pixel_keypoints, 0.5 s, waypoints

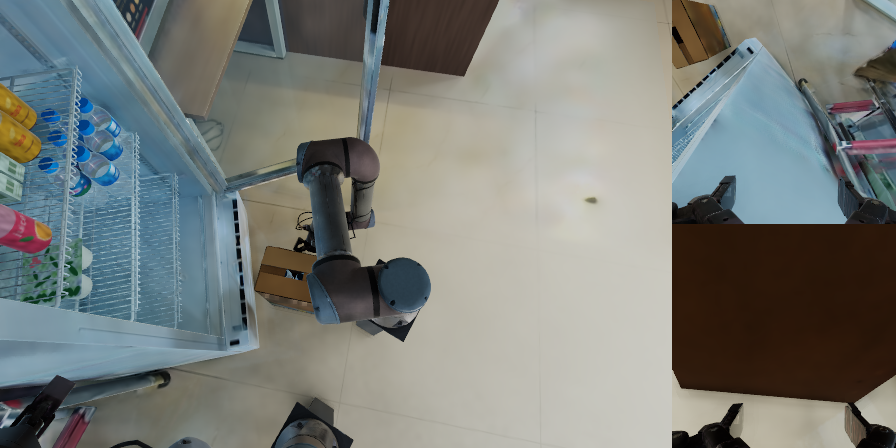R -128 168 1601, -32 83 46, -95 -29 -14, 88. L -417 272 499, -42 9 90, -50 81 -31, 88. Camera 1630, 0 -35 -94

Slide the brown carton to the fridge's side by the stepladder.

R472533499476570497453560497
